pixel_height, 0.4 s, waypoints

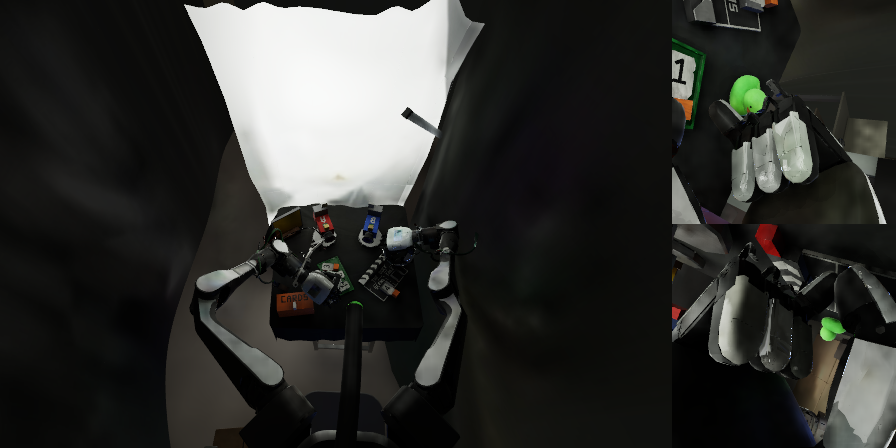R 202 1166 582, -23 76 -60, 95 4 -31, 0, tips 35 81 60, 34 58 66, 21 72 4, 37 72 -9, 51 70 -22. L -15 1128 484, 26 95 19, 58 1 -82, 26, tips 27 -98 81, 26 -46 83, 14 -73 20, 29 -74 7, 44 -78 -6. Camera 1182, -1 84 54, 100 1 0

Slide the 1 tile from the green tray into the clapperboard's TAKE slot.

R394265004499499497500t500500500i500500500m500500500 L335286052500501500505t500501500i500500500
